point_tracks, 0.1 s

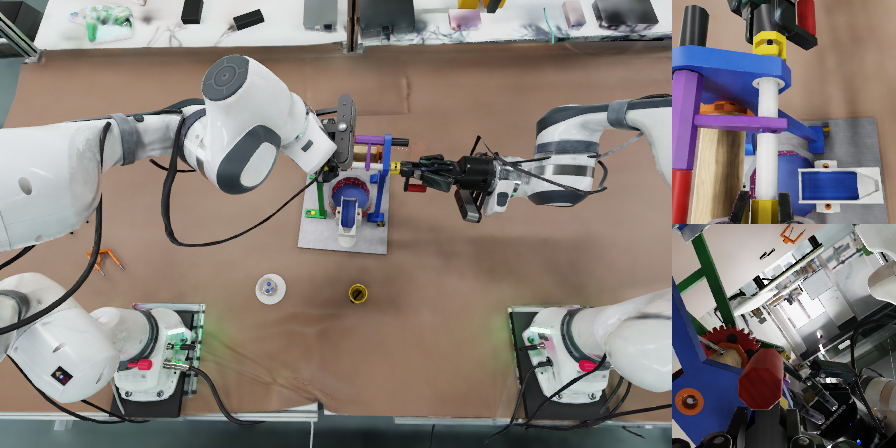R 155 -120 725, -99 -8 6, -10 59 -80, 25. L 11 -133 727, 44 14 88, -8 99 -12, 18. Camera 930, -3 -33 -94
0: (463.1, 173.1, 0.718)
1: (406.4, 164.3, 0.743)
2: (407.9, 173.8, 0.706)
10: (313.3, 143.6, 0.621)
11: (340.2, 171.6, 0.725)
12: (341.5, 155.0, 0.729)

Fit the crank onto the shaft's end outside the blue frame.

0: (463.0, 172.6, 0.718)
1: (407.0, 165.9, 0.731)
2: (407.5, 171.4, 0.717)
10: (313.2, 143.6, 0.621)
11: (340.5, 167.7, 0.726)
12: (341.2, 158.8, 0.728)
